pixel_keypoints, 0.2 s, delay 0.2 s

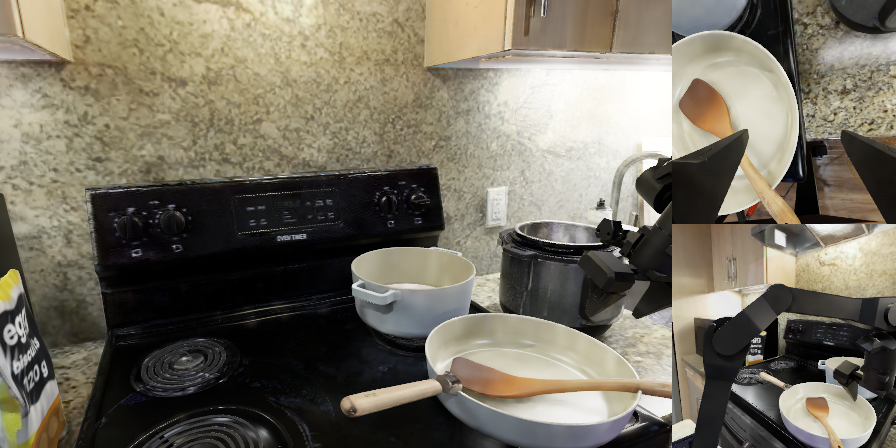R 419 130 640, -23 82 53, 96 9 27, 85. Camera 417, -2 -97 -26

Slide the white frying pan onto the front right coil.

R832524492752617492808622494
